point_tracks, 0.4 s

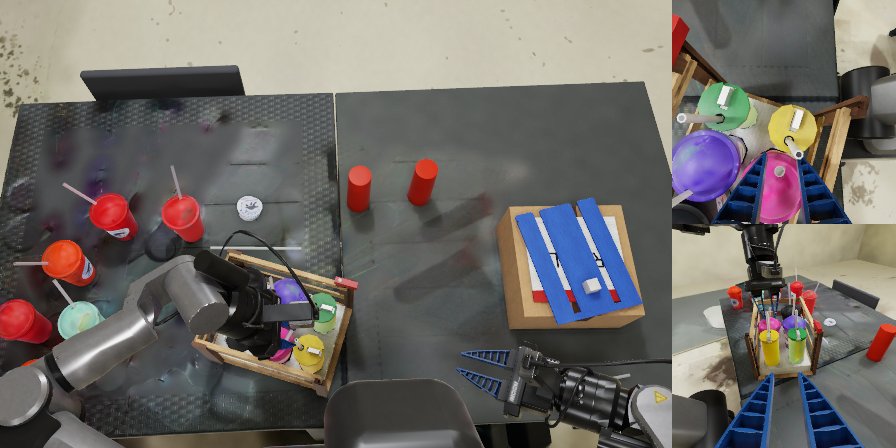R 219 235 976, -88 -18 45, 36 -86 36, 23. L -88 213 1105, 50 38 78, 4 89 -46, 27. Camera 1308, -1 -38 -92
0: (540.6, 385.6, 0.922)
1: (463.1, 376.1, 0.968)
2: (470.3, 351.8, 0.983)
10: (251.0, 320.6, 1.012)
11: (289.6, 348.4, 1.095)
12: (289.6, 324.4, 1.116)

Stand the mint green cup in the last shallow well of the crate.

0: (540.6, 385.7, 0.922)
1: (463.0, 376.3, 0.968)
2: (470.4, 351.5, 0.983)
10: (249.8, 319.8, 1.007)
11: (288.7, 349.3, 1.089)
12: (288.6, 322.4, 1.113)
